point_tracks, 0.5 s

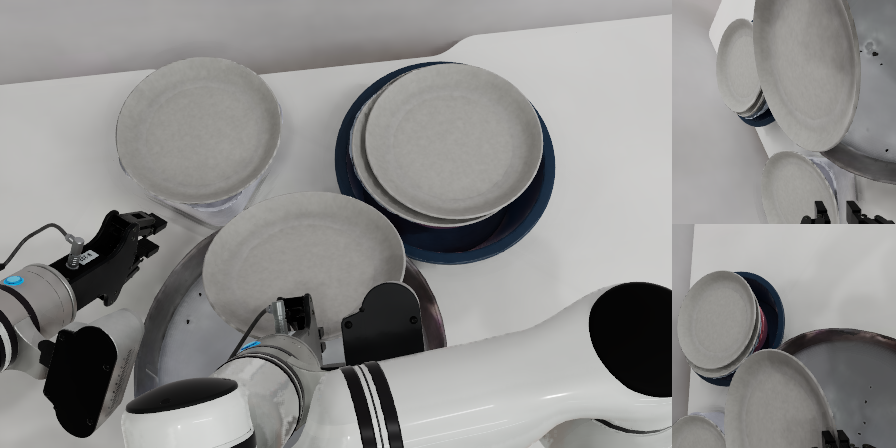R -19 98 701, 13 -3 99, 14 99 1, 4. L -174 12 774, 37 -34 86, -36 80 47, 21. Camera 939, 0 -33 -95
0: (285.6, 369.7, 0.582)
1: (310.8, 326.5, 0.701)
2: (314.8, 355.1, 0.702)
10: (62.9, 288.9, 0.670)
11: (142.6, 253.8, 0.783)
12: (153.8, 218.6, 0.764)

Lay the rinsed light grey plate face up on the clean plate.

0: (291.1, 352.6, 0.619)
1: (316.4, 282.0, 0.730)
2: (320.6, 303.1, 0.735)
10: (104.7, 333.8, 0.639)
11: (180.8, 290.4, 0.752)
12: (193.6, 256.1, 0.734)
